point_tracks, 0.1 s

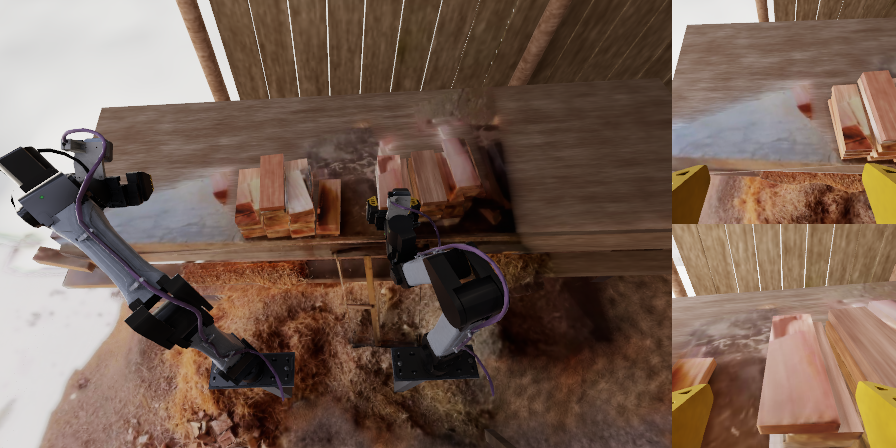R 155 -67 977, 0 -78 63, 100 0 -1, 86. L -460 -90 749, -2 -34 94, 100 -4 1, 93. Camera 959, -1 -50 -87
0: (396.0, 234.3, 0.901)
1: (372.6, 200.1, 0.977)
2: (410.5, 199.9, 0.976)
10: (84.2, 197.0, 0.636)
11: (147.3, 181.0, 0.749)
12: (94.2, 183.1, 0.748)

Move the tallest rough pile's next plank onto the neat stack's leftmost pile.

0: (396.3, 235.1, 0.903)
1: (372.5, 201.1, 0.979)
2: (410.6, 200.8, 0.978)
10: (84.2, 196.9, 0.636)
11: (147.4, 180.9, 0.749)
12: (94.2, 183.0, 0.748)
